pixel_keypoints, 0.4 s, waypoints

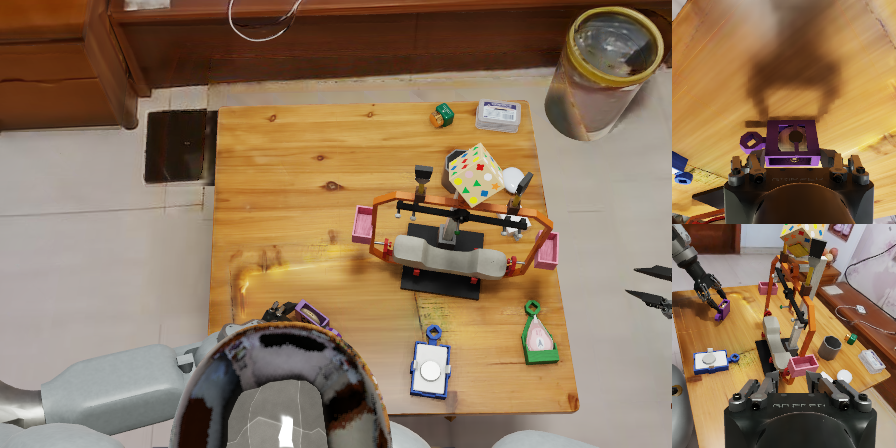R 440 85 1069, -63 -16 76, 45 -88 19, 32. L -46 170 1331, 40 -11 91, -78 -56 27, 63. Camera 1318, 0 -44 -90

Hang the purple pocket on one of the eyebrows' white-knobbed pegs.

R871615500791612500806561500 L444656484466622481485643489
